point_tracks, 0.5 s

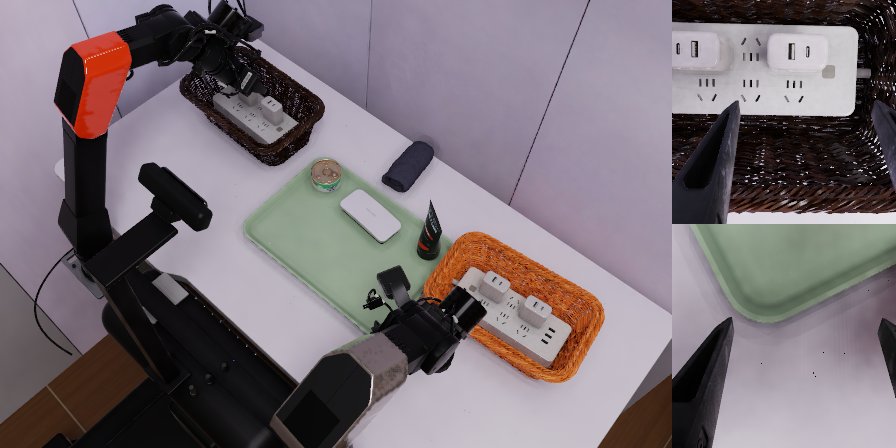R 105 159 1096, -15 -15 98, 93 -37 9, 70. L -172 -288 1305, 39 10 92, 73 57 -37, 63. Camera 1115, 0 -55 -84
0: (416.7, 339.3, 0.979)
1: (373.2, 326.7, 1.092)
2: (421.2, 306.9, 1.100)
10: (219.2, 63.5, 1.195)
11: (266.0, 92.9, 1.289)
12: (238.0, 73.1, 1.320)

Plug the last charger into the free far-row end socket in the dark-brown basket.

done
